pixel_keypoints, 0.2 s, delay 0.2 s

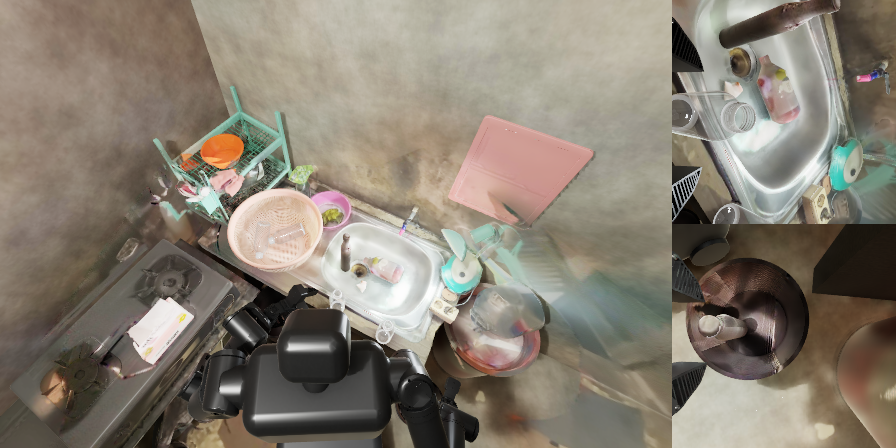R 417 763 1419, 8 38 92, 90 36 -23, 47. L -50 283 1252, 70 -6 71, 54 70 -47, 73. Camera 2046, -1 -54 -84

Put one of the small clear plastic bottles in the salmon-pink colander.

R606779495592767496610781494 L462625496494627498482600493
